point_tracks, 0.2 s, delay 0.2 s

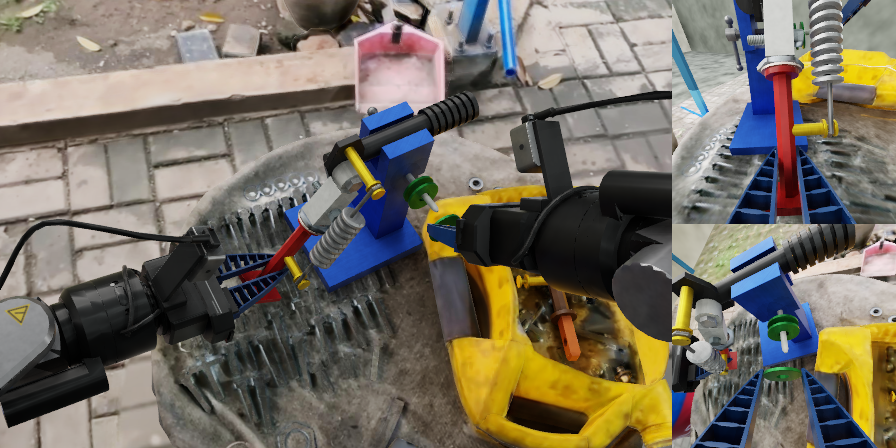R 120 6 797, -54 -10 84, 84 -5 54, 37. L -71 50 871, 84 -28 46, 48 78 -40, 16. Camera 849, 7 -50 -87
0: (539.6, 243.2, 0.696)
1: (430.1, 231.2, 0.781)
2: (471.9, 228.1, 0.812)
10: (173.8, 303.0, 0.817)
11: (280.5, 281.0, 0.864)
12: (266.4, 255.6, 0.879)

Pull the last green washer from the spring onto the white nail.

0: (534.0, 236.4, 0.706)
1: (432.2, 224.6, 0.796)
2: (464.9, 215.1, 0.818)
10: (173.1, 304.0, 0.818)
11: (276.3, 276.6, 0.870)
12: (268.4, 262.5, 0.878)
